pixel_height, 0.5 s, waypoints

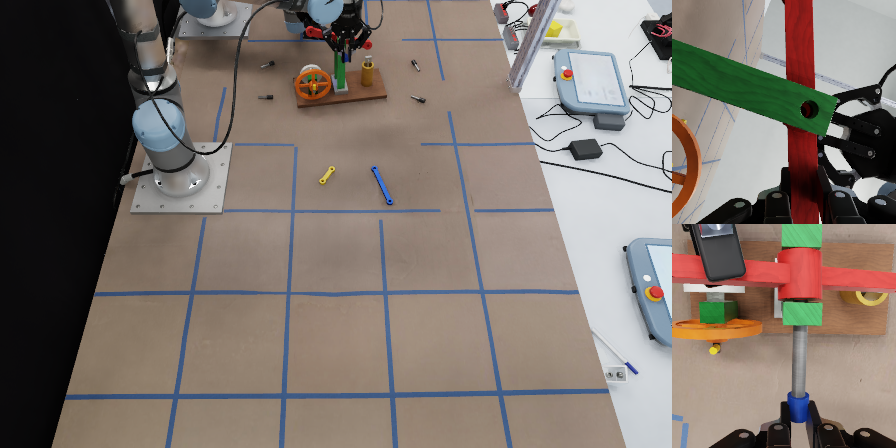R 27 817 1032, 0 100 -4, 99 1 17, 15. L -39 811 1128, 39 -2 -92, 32 -94 16, 20. Camera 1018, 0 86 51, 100 0 0

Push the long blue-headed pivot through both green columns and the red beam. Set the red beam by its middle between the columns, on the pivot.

R346057200500500500485 L323032211500500500480
